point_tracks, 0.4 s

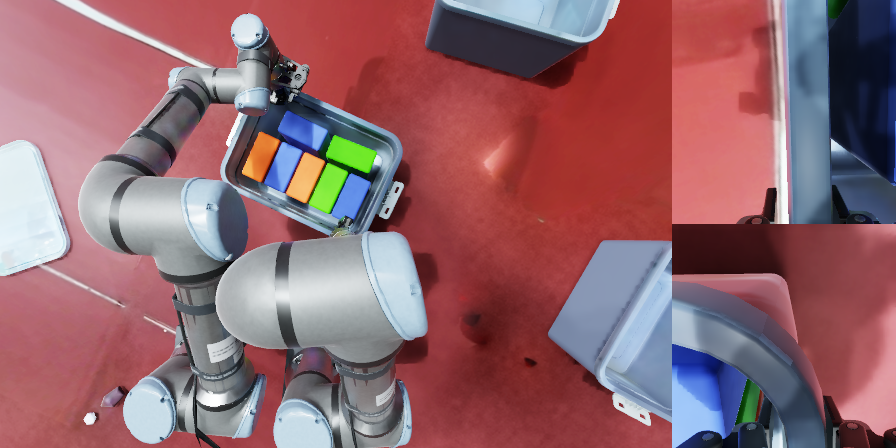R -4 30 965, -17 -14 98, -42 90 6, 34. L -144 -408 964, 14 1 99, -43 90 5, 34. Camera 1190, -6 4 -100
0: (341.8, 241.1, 0.848)
1: (338.4, 225.9, 0.964)
2: (331.2, 241.3, 0.967)
10: (277.7, 75.4, 0.845)
11: (286.5, 102.0, 0.965)
12: (293.7, 86.2, 0.962)

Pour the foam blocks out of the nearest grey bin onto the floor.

0: (341.8, 241.0, 0.850)
1: (336.2, 230.7, 0.967)
2: (333.4, 236.5, 0.968)
10: (277.4, 75.5, 0.846)
11: (288.5, 97.1, 0.965)
12: (291.2, 91.2, 0.964)
